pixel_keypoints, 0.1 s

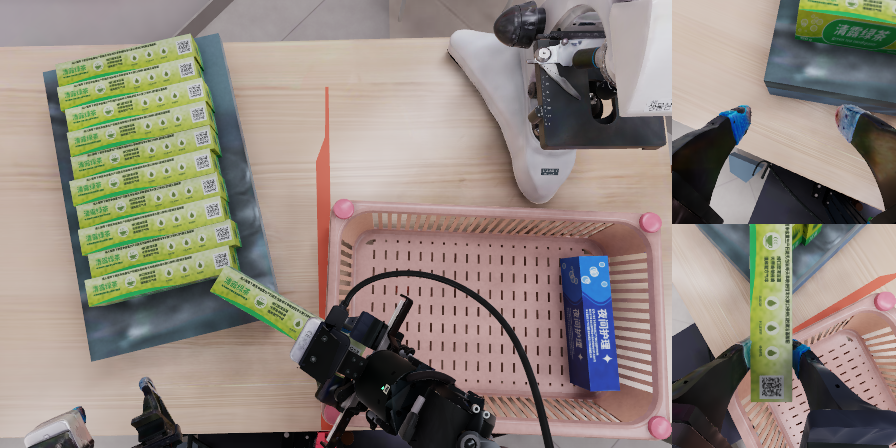R -12 133 544, -53 -16 83, 49 -86 15, 27. L -268 210 567, -29 -56 78, 92 -40 6, 79. Camera 714, 0 -13 -99

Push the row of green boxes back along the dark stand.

R522714508457675507464650500 L270886500319733500238786500
